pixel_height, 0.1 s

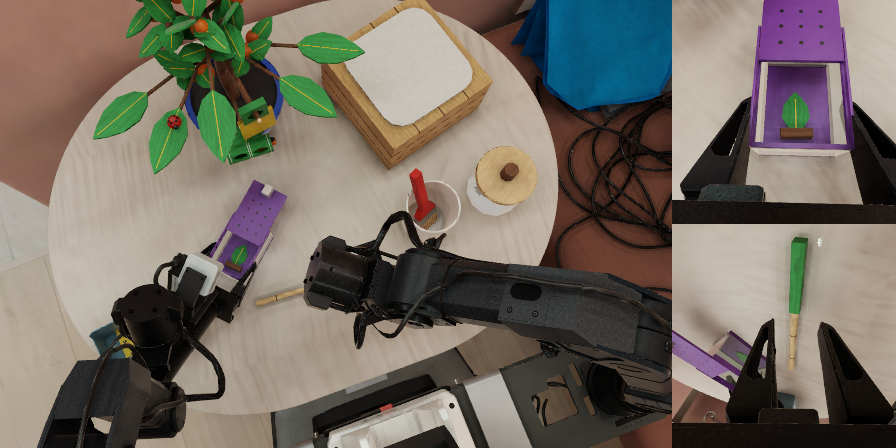R 28 835 107, -22 95 21, 27 26 -92, 26. L -152 868 137, 38 52 76, 89 0 -45, 60. Camera 910, 0 98 22, 100 0 0

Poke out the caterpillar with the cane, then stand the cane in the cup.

R353280055500500499499 L227258066501496500485
